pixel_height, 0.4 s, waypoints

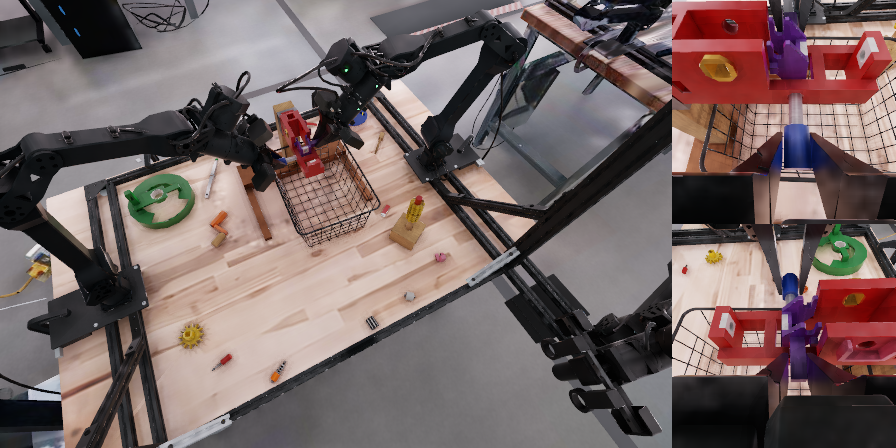R -40 561 550, -65 69 -31, -42 1 91, 11. L -132 582 503, 64 70 31, 42 2 -91, 18. Camera 774, 1 87 50, 100 -1 0

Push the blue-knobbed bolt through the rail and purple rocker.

R318141213500500500489 L282161192500499500482
